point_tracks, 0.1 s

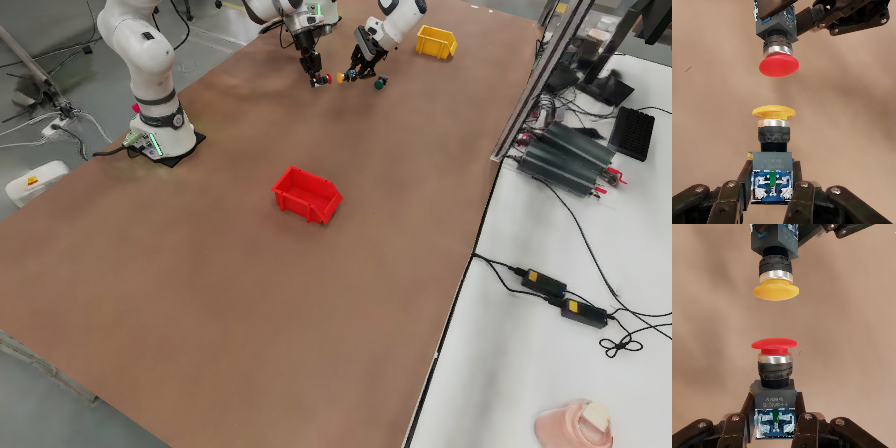R -73 -535 1376, 29 86 41, 47 25 -85, 34. L 62 -577 1429, -60 37 71, -39 -91 15, 34. Camera 865, 6 -60 -80
0: (305.9, 46.2, 1.326)
1: (313.4, 81.0, 1.398)
2: (319.6, 79.8, 1.353)
10: (372.8, 53.0, 1.344)
11: (349.3, 68.9, 1.433)
12: (354.8, 80.7, 1.425)

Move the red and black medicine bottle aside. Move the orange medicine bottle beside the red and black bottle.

0: (307.6, 47.3, 1.336)
1: (320.7, 80.2, 1.387)
2: (323.0, 79.1, 1.369)
10: (375.1, 52.5, 1.350)
11: (354.8, 75.0, 1.435)
12: (356.8, 79.0, 1.429)
